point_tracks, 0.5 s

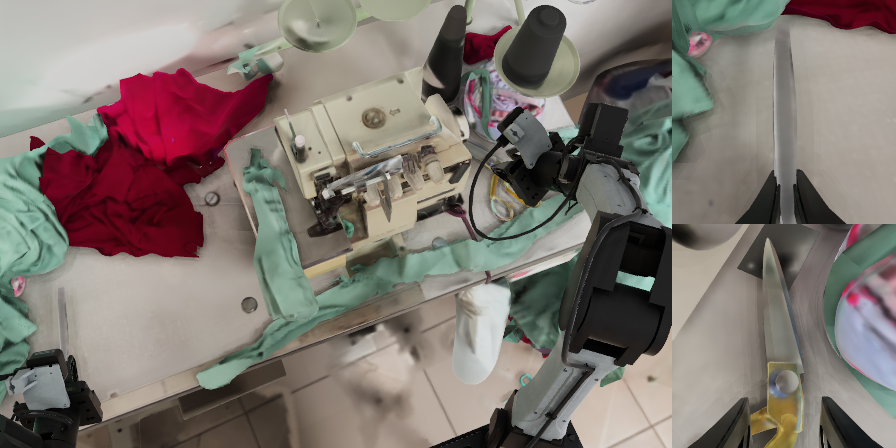R 271 -98 1114, -46 -20 87, 68 -70 20, 35. L -393 207 1018, -16 -63 76, 98 -18 6, 8. Camera 1059, 0 -33 -94
0: (561.0, 172.8, 1.010)
1: (494.6, 174.3, 1.108)
2: (516.3, 150.9, 1.119)
10: (55.1, 436.5, 0.927)
11: (76.5, 363.8, 1.018)
12: (57.5, 367.4, 1.017)

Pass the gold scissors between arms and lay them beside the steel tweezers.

0: (552.5, 170.5, 1.035)
1: (487.4, 175.6, 1.132)
2: (508.6, 153.0, 1.146)
10: (60.2, 436.7, 0.944)
11: (78.0, 365.3, 1.035)
12: (64.5, 367.9, 1.034)
